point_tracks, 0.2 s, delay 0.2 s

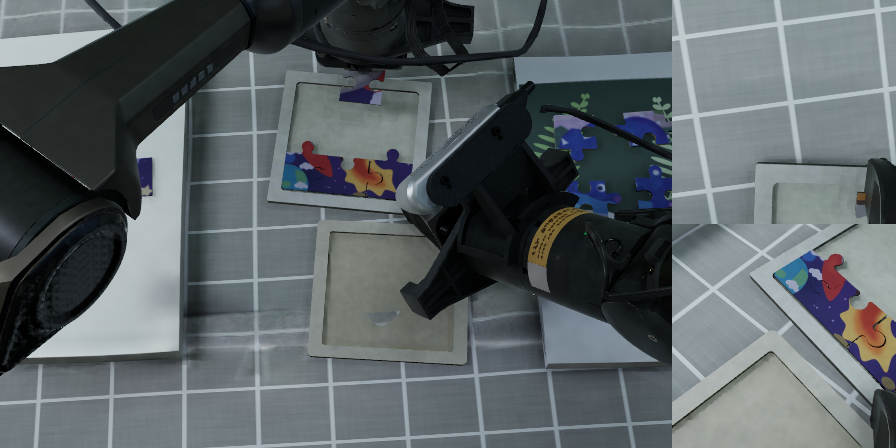R 60 -9 775, -54 -21 82, 71 -64 30, 0. L 22 -125 804, 5 15 99, 100 6 -5, 8. Camera 711, -2 -43 -90
0: (541.1, 250.2, 0.676)
1: (412.3, 220.2, 0.771)
2: (432.0, 201.9, 0.778)
10: (362.5, -8.7, 0.686)
11: (385.3, 51.7, 0.804)
12: (347.2, 49.9, 0.805)

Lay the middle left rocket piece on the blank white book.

0: (540.7, 250.1, 0.677)
1: (411.9, 220.2, 0.772)
2: (431.6, 201.8, 0.778)
10: (328.5, -11.3, 0.676)
11: (360.4, 51.8, 0.793)
12: (330.2, 45.3, 0.796)
